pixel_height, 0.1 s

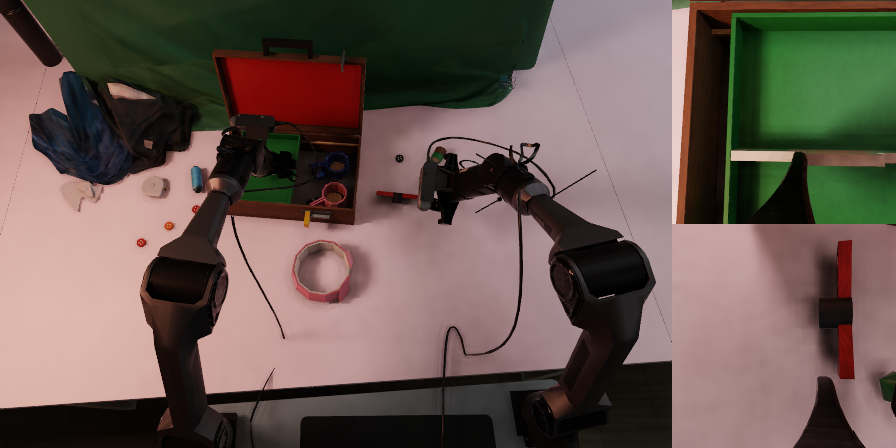R 177 845 459, -42 85 31, 13 -29 95, 39. L -166 817 517, 2 89 45, 100 2 -8, 65. Camera 903, -2 91 42, 100 2 0

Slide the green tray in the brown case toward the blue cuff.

R427194058500500500501 L286165087502502499501
